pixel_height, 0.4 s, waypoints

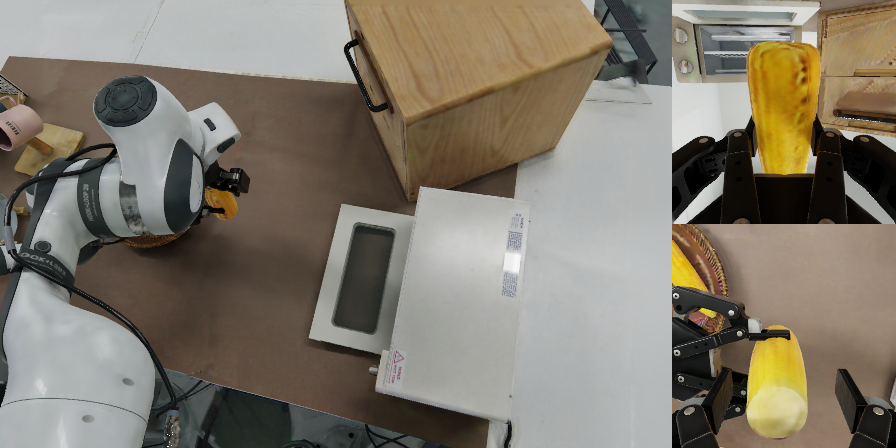R -346 679 351, -15 98 16, 98 17 -14, 78. L -359 727 353, 98 17 -13, 13 -1 99, 45. Camera 925, -16 92 36, 98 18 0

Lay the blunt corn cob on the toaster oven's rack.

R217190242504500500426 L221199197500500500460
